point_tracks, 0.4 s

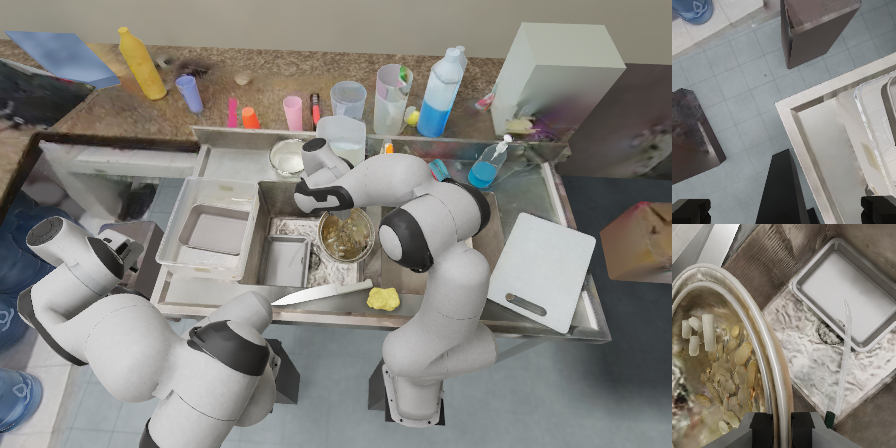R -22 -46 1208, 13 61 78, -65 -54 53, 9. L -553 154 931, 0 50 87, 43 -78 45, 78. Camera 1195, 0 -50 -87
0: (323.6, 185.5, 1.114)
1: (332.2, 212.6, 1.200)
2: (326.6, 208.1, 1.216)
10: (94.3, 264.9, 0.827)
11: (134.5, 267.7, 0.953)
12: (107.9, 300.3, 0.909)

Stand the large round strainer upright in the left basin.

0: (305.2, 190.7, 1.141)
1: (314.8, 216.2, 1.229)
2: (311.0, 213.4, 1.239)
10: (94.3, 265.0, 0.827)
11: (134.5, 267.8, 0.953)
12: (107.9, 300.3, 0.909)
